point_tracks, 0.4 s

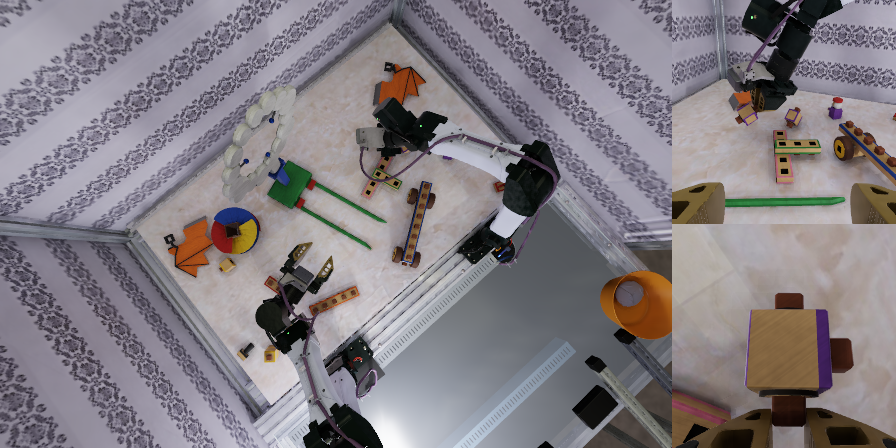R 131 -256 902, -29 -18 94, -7 -98 -21, 13. L -41 71 728, 57 -81 11, 82 56 -12, 55. Camera 950, -1 -11 -99
0: (397.9, 136.6, 0.790)
1: (378.9, 145.8, 0.906)
2: (378.5, 134.7, 0.899)
10: (290.8, 293.7, 0.715)
11: (331.8, 261.5, 0.724)
12: (307.1, 244.2, 0.733)

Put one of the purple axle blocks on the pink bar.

0: (396.5, 138.5, 0.762)
1: (386.6, 143.2, 0.881)
2: (384.4, 136.7, 0.875)
10: (291.0, 293.7, 0.714)
11: (331.9, 261.4, 0.724)
12: (307.0, 244.1, 0.733)
